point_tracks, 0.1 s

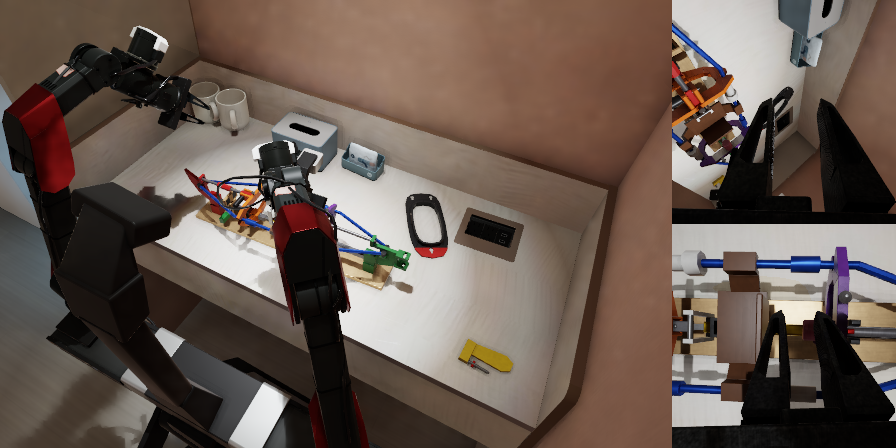R -57 -41 984, 20 5 98, 92 32 -21, 16. L -285 -235 997, 55 17 82, 36 -93 -5, 24. Camera 854, 0 -67 -74
0: (292.7, 198.7, 0.867)
1: (301.6, 202.1, 0.988)
2: (317.0, 207.4, 0.980)
10: (154.5, 91.8, 0.899)
11: (206.8, 104.7, 0.996)
12: (199.7, 124.0, 0.998)

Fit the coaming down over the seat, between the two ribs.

0: (312.9, 193.8, 0.848)
1: (316.8, 194.2, 0.969)
2: (333.1, 200.0, 0.963)
10: (153.2, 87.1, 0.898)
11: (206.3, 100.0, 0.993)
12: (200.5, 119.6, 0.993)
